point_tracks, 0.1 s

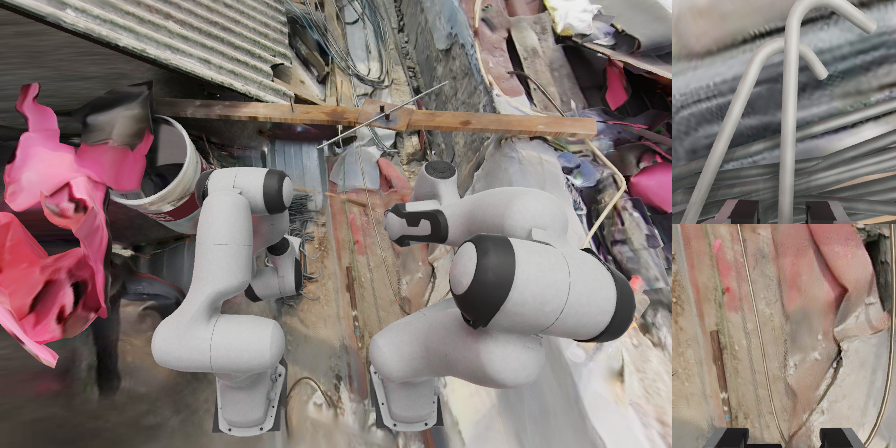R 230 24 1082, -1 52 86, 100 -2 2, 34. L -165 170 1384, 2 38 93, 23 -90 36, 21. Camera 1216, 1 -52 -86
0: (425.1, 209.2, 0.979)
1: (407.0, 232.5, 1.081)
2: (425.8, 232.2, 1.082)
10: (286.1, 261.1, 1.273)
11: (292.4, 265.3, 1.391)
12: (289.4, 275.9, 1.377)

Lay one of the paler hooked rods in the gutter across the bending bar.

0: (425.1, 209.2, 0.979)
1: (406.6, 232.5, 1.081)
2: (426.1, 232.2, 1.082)
10: (285.2, 260.9, 1.280)
11: (291.7, 264.9, 1.398)
12: (288.2, 275.5, 1.384)
